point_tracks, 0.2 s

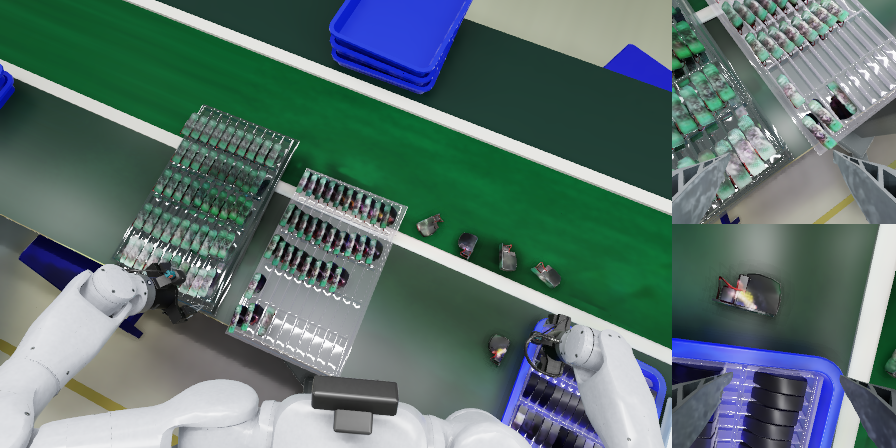R 503 292 1121, 2 18 98, 32 -93 17, 82. L -337 160 1060, 35 10 93, 55 79 -29, 82. Camera 1258, 1 -35 -94
0: (564.7, 347.5, 1.003)
1: (536.3, 363.8, 1.112)
2: (546.5, 323.2, 1.129)
10: (152.9, 295.5, 0.949)
11: (200.4, 311.7, 1.046)
12: (180.4, 275.2, 1.075)

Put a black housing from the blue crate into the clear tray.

0: (576.8, 351.3, 1.012)
1: (547.1, 367.6, 1.121)
2: (562.2, 329.0, 1.137)
10: (152.9, 295.5, 0.949)
11: (200.4, 311.8, 1.046)
12: (180.3, 275.0, 1.075)
